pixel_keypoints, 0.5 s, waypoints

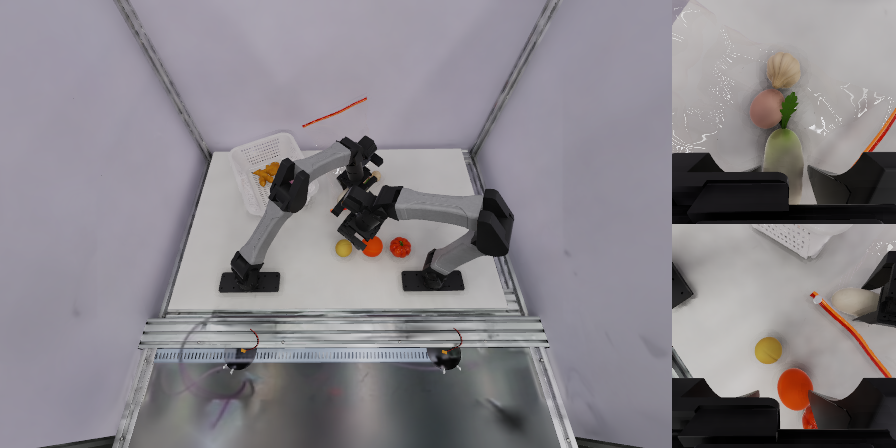R 94 50 956, -27 30 91, 56 -72 41, 74. L 58 -116 1142, 19 36 91, 67 63 -39, 70. Camera 955, -2 -51 -86

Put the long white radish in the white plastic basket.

R545508506524540506537511503 L510434505519462512511452497
